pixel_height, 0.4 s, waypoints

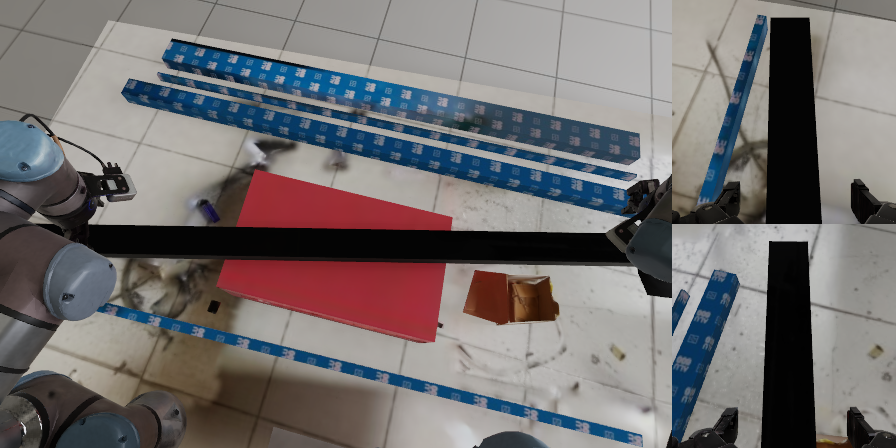R 581 662 210, 31 95 -1, -2 0 -100, 88. L -477 661 226, -31 95 1, 2 0 100, 88. Camera 938, 0 94 33, 100 0 0

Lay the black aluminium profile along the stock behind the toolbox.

R593250161500500500500 L125242164500500500500
